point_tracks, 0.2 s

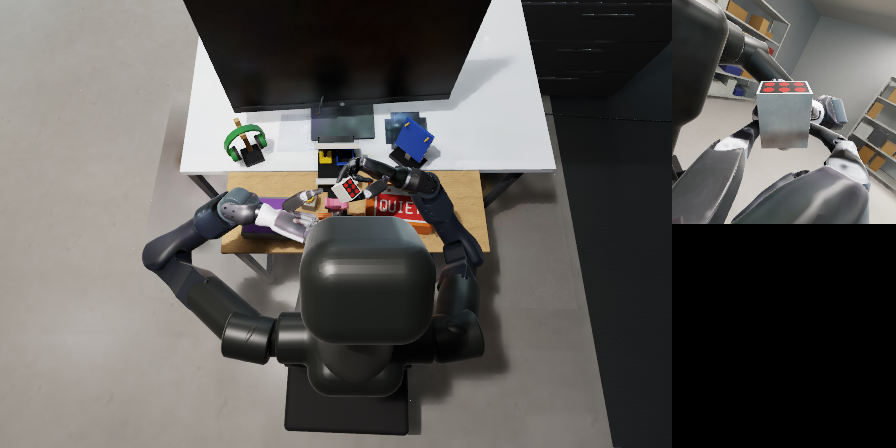R 23 -81 856, -75 61 -27, -58 -79 -19, 43, tips 16 88 173, 17 146 187, 0 92 117, -19 97 119, -36 103 117. L -19 -47 841, 82 -53 -23, 57 79 22, 55, tips -5 85 166, -4 155 177, 10 97 113, 24 100 112, 41 104 109. Camera 1138, -1 -31 -95
0: (382.4, 160.7, 0.888)
1: (353.4, 200.5, 0.862)
2: (338.0, 178.5, 0.850)
3: (0.016, 0.088, 0.173)
4: (0.017, 0.146, 0.187)
5: (0.000, 0.092, 0.117)
6: (-0.019, 0.097, 0.119)
7: (-0.036, 0.103, 0.117)
10: (286.8, 230.8, 0.869)
11: (337.1, 216.4, 0.850)
12: (318.2, 190.2, 0.833)
13: (-0.005, 0.085, 0.166)
14: (-0.004, 0.155, 0.177)
15: (0.010, 0.097, 0.113)
16: (0.024, 0.100, 0.112)
17: (0.041, 0.104, 0.109)

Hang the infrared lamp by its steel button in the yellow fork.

0: (382.4, 160.7, 0.888)
1: (348.2, 193.0, 0.858)
2: (343.3, 186.0, 0.854)
3: (0.017, 0.087, 0.173)
10: (283.6, 232.6, 0.870)
11: (334.6, 219.4, 0.852)
12: (314.4, 191.2, 0.834)
